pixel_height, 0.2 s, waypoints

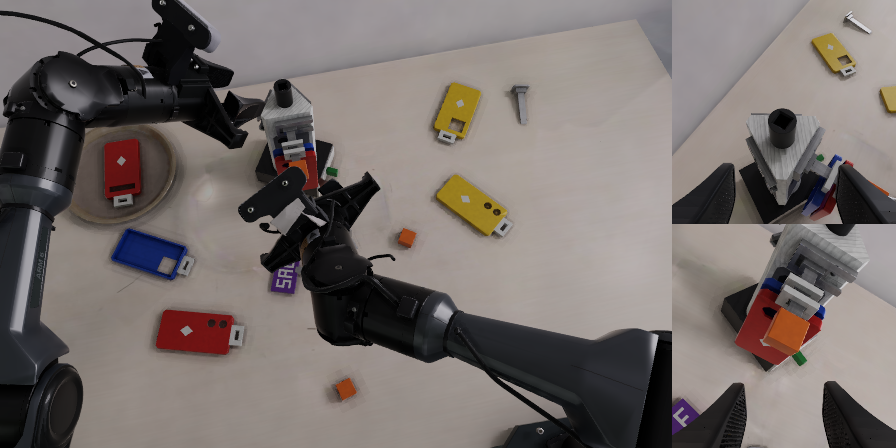R -34 572 272, -17 64 75, 78 -37 50, 40. L -121 490 377, 56 65 52, 67 2 -74, 55. Camera 764, 0 92 38, 100 0 0

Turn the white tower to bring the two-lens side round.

R315200189505482482501 L243094288491477504501
